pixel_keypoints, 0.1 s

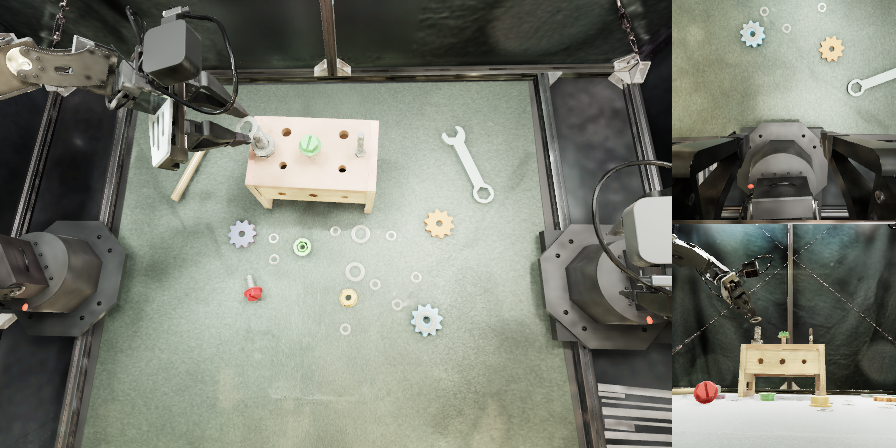R 308 41 374, -16 24 96, 2 -97 24, 58. L -129 -134 479, 75 7 66, -11 -97 23, 30. Camera 645, -5 -25 -97

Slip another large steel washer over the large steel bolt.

R898526500794613500781505500 L311313507406335504407373509
